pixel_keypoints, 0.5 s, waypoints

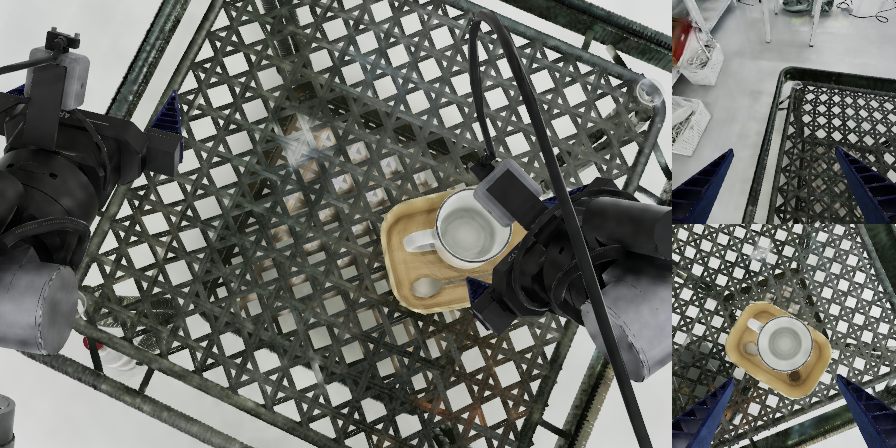R 166 17 980, -31 -15 94, 71 -70 12, 103. L -201 -128 949, 21 -68 70, 97 24 -6, 103. Camera 1118, 0 -18 -98

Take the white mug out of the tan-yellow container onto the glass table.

R691540592594574582676449581
